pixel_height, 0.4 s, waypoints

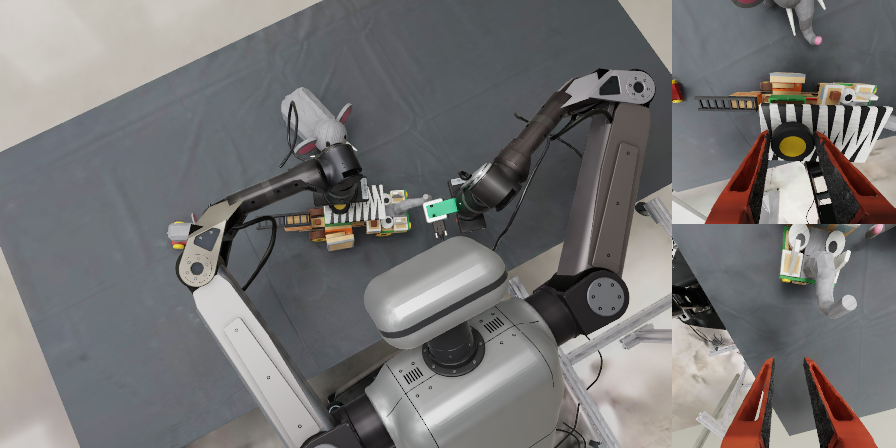R 257 1051 251, -5 100 7, -21 -8 97, 31. L 4 1051 268, 0 100 2, 99 -1 10, 44. Camera 1281, 0 98 21, 100 0 0

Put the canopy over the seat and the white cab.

R460209230501499501499 L340203225499500501487
